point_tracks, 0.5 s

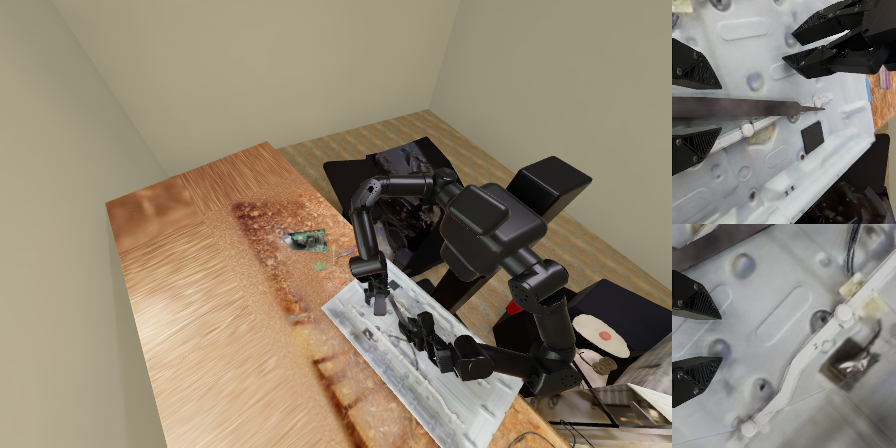R 172 354 1154, 0 63 78, -100 -6 5, 36. L 296 422 1089, -25 -8 97, 94 -27 22, 36. Camera 1139, 0 -62 -78
0: (377.1, 290.8, 1.061)
1: (380.1, 302.5, 1.153)
2: (367.7, 301.6, 1.155)
10: (421.3, 336.7, 0.973)
11: (411.0, 320.2, 1.095)
12: (399.5, 324.9, 1.082)

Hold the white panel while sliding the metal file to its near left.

0: (376.9, 290.8, 1.063)
1: (379.8, 302.5, 1.155)
2: (367.4, 301.6, 1.158)
10: (420.8, 337.3, 0.977)
11: (410.6, 320.8, 1.099)
12: (399.2, 325.4, 1.087)
